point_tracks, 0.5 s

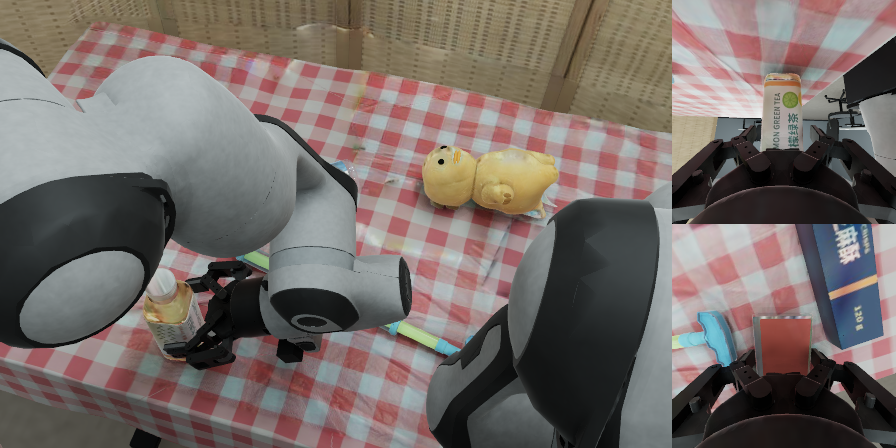R 234 260 931, 1 56 83, 80 49 -34, 85. L -212 127 925, -89 17 42, -10 83 -55, 85. Camera 927, 0 -56 -83
0: (527.1, 381.7, 0.832)
1: (473.8, 392.2, 0.949)
2: (542.0, 437.6, 0.913)
10: (253.8, 307.6, 0.875)
11: (170.1, 354.0, 0.896)
12: (187.7, 284.1, 0.954)

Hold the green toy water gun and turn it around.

10: (299.3, 296.8, 0.839)
11: (214.5, 336.5, 0.870)
12: (226.5, 283.5, 0.914)
